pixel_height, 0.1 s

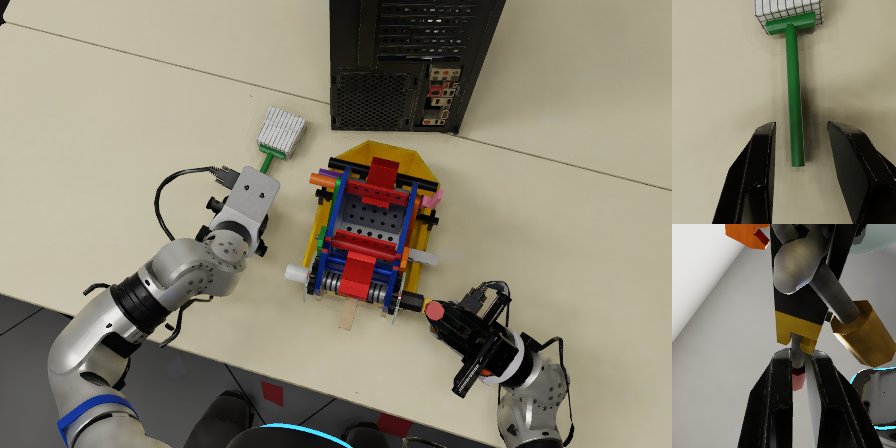R 102 707 148, -72 -60 35, -58 26 -77, 7. L -117 897 335, 9 71 70, 88 27 -39, 30. Camera 942, 0 95 32, 100 0 0

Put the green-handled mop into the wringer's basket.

R437312236500500500493 L250200043501499500500
